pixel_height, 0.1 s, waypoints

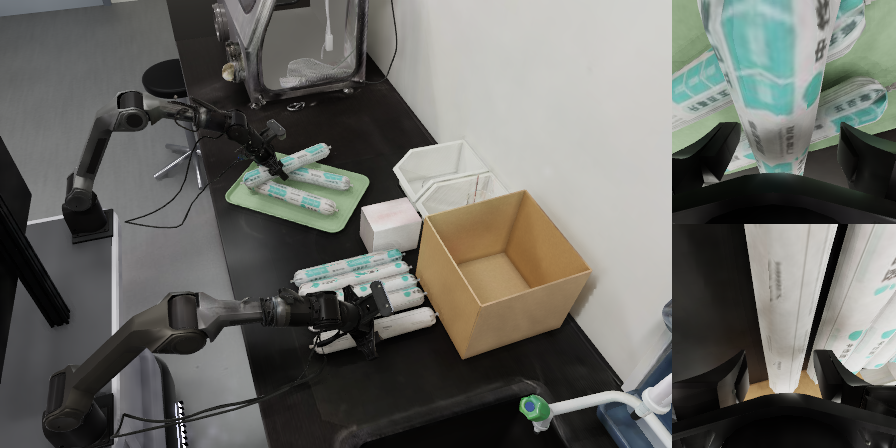R 87 985 676, 49 78 39, -29 -28 92, 52. L -174 974 1228, 40 87 27, -56 0 83, 75. Camera 1039, 0 70 71, 100 0 0

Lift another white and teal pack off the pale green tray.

R375327046524498510502 L278169064501499499459
